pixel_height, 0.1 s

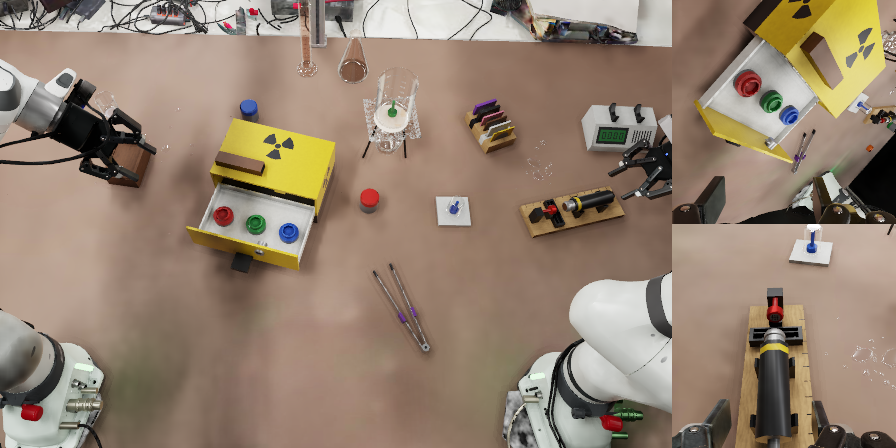R 692 1079 637, -67 72 -16, -22 1 98, 61. L -362 912 575, 75 64 -15, 61 -59 53, 65. Camera 1184, 2 90 44, 100 -2 0

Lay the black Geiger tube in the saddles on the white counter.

R619185109501497503501 L144164272500500500499
